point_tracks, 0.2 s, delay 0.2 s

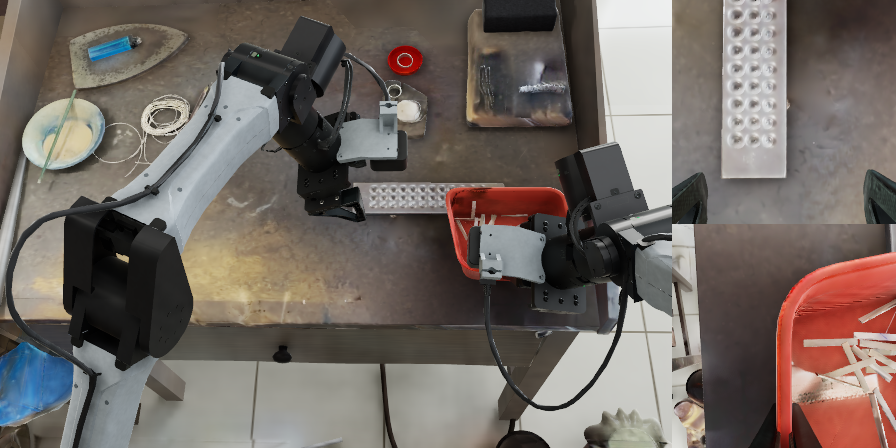R 209 59 841, -35 19 92, 6 -97 23, 5. L 27 -47 902, 49 43 76, -2 88 -48, 77. Camera 859, -9 -44 -89
0: (580.7, 258.6, 0.731)
1: (513.3, 284.3, 0.838)
2: (513.4, 263.5, 0.844)
10: (307.5, 137.5, 0.811)
11: (356.9, 220.5, 0.879)
12: (357.7, 154.7, 0.926)

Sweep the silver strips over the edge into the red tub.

0: (572.8, 271.1, 0.749)
1: (503.3, 299.4, 0.852)
2: (502.7, 283.0, 0.857)
10: (276.1, 135.8, 0.764)
11: (336.7, 222.0, 0.828)
12: (340.0, 151.1, 0.873)
